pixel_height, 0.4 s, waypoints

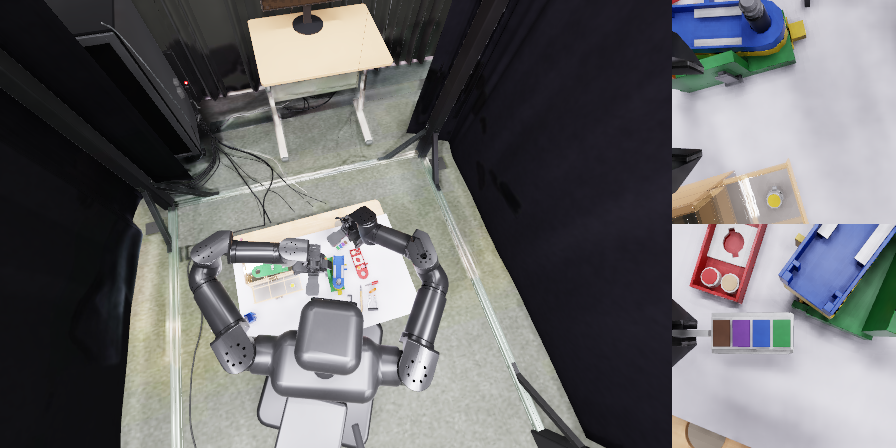R 95 1200 426, 1 100 0, -59 0 81, 4. L -64 1143 262, 1 100 1, -100 1 4, 58. Camera 1294, 2 92 38, 100 -2 0

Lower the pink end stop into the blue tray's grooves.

R350238102501491500496 L311266153501501500499
